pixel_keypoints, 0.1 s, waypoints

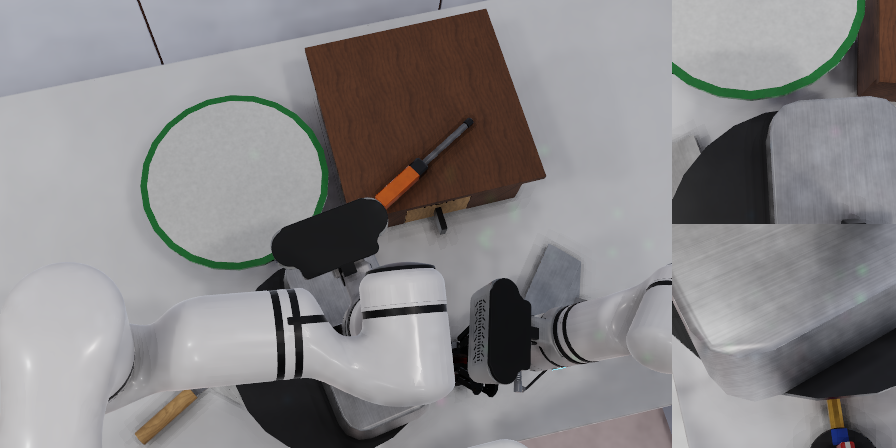R 142 162 986, -43 26 86, 8 -94 33, 12. L 23 110 878, -7 14 99, 92 -36 12, 20. Camera 1024, 0 -33 -94

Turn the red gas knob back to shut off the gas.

R684685500615720498625692501 L535654500541644500502667500
